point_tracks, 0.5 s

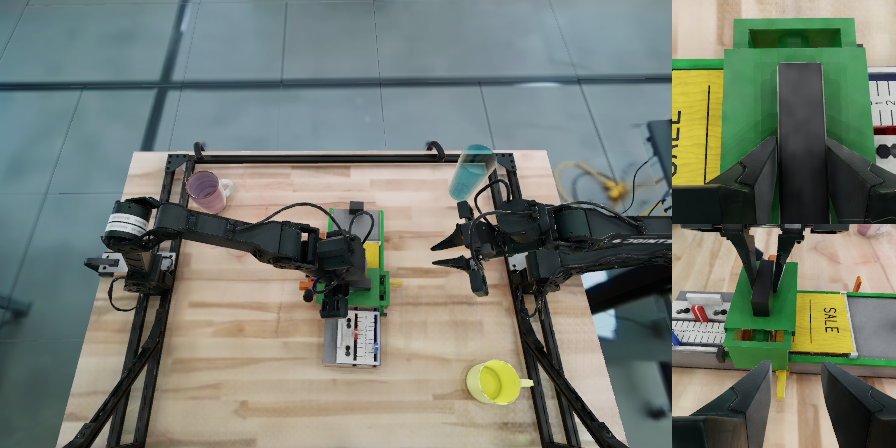R 210 65 785, -84 24 48, -1 -91 42, 26. L 31 132 846, 50 38 78, -5 91 -41, 23. Camera 937, -1 -42 -91
0: (499.0, 243.1, 0.727)
1: (439.3, 266.3, 0.775)
2: (436.4, 245.2, 0.795)
10: (320.8, 267.7, 0.753)
11: (349.5, 292.9, 0.837)
12: (350.1, 274.0, 0.855)

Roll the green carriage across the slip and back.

0: (498.9, 243.1, 0.727)
1: (439.1, 266.2, 0.775)
2: (436.3, 245.4, 0.795)
10: (322.1, 252.1, 0.766)
11: (350.0, 278.7, 0.850)
12: (350.7, 260.6, 0.868)
